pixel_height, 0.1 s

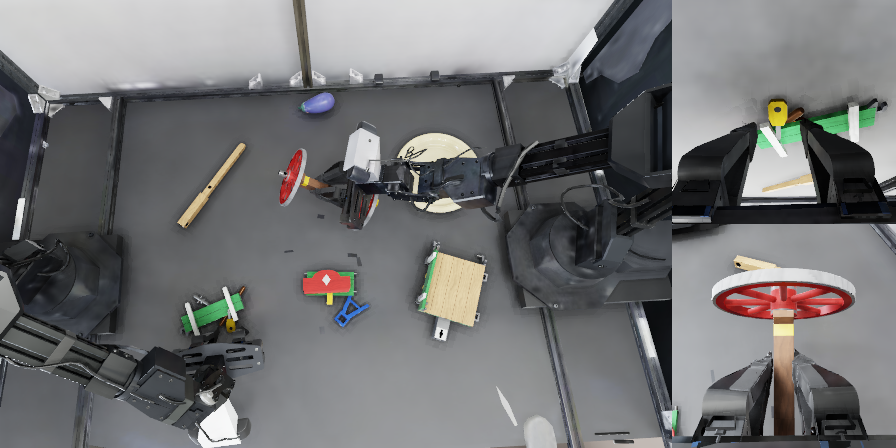R -37 684 290, -86 48 18, 20 0 98, 14. L -199 777 45, -6 87 50, -99 0 -12, 34. Camera 810, -1 95 31, 100 1 0

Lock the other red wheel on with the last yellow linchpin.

R317186126500500500486 L228330024501499501501
